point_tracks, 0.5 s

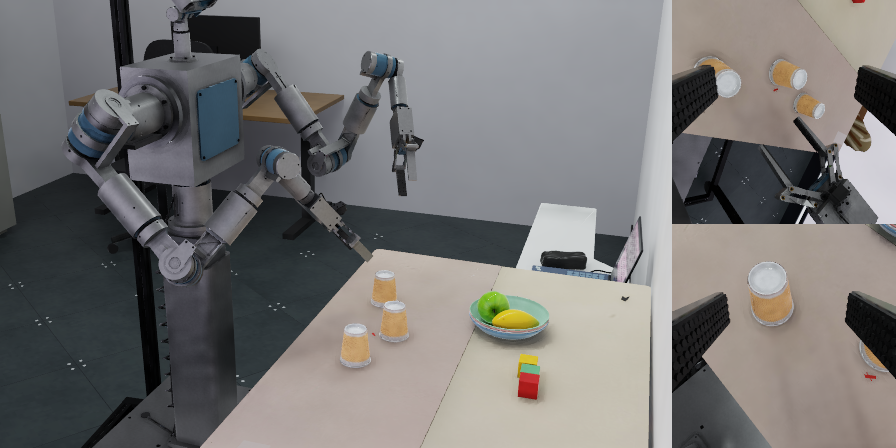R 60 69 1971, 58 60 55, 46 31 -83, 77. L 183 -91 2051, 6 93 -36, 18 -37 -91, 87. Camera 906, 0 -94 -34
0: (331.8, 222.5, 1.905)
1: (351.1, 245.4, 2.011)
2: (370.2, 258.8, 1.930)
10: (403.5, 146.4, 2.094)
11: (413.3, 179.7, 2.002)
12: (402.4, 196.8, 2.099)

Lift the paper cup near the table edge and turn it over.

0: (342.2, 239.7, 1.978)
1: (361.4, 258.3, 2.086)
2: (381.2, 271.6, 2.006)
10: (403.6, 146.5, 2.096)
11: (413.2, 180.0, 2.004)
12: (402.4, 196.7, 2.101)
